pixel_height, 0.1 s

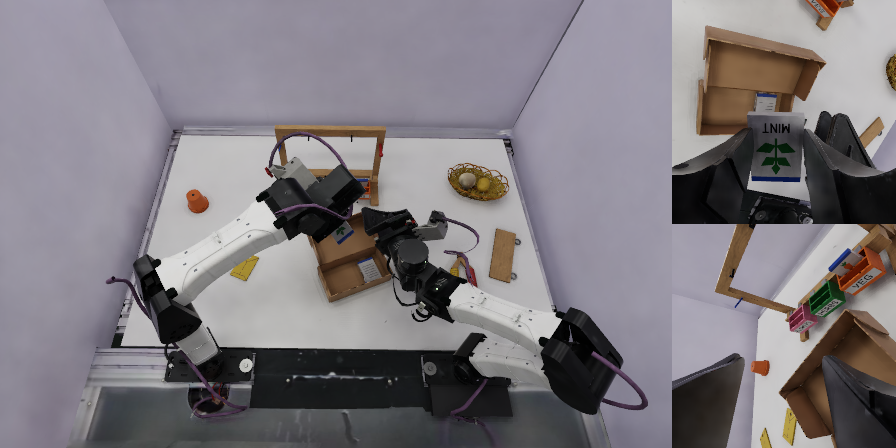R 98 760 448, -19 16 97, 49 87 -5, 63. L -5 709 417, 4 78 62, 76 -43 49, 43. Camera 974, 1 87 50, 100 -1 0

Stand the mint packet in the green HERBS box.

R365213231501521530506 L333200292522489475488
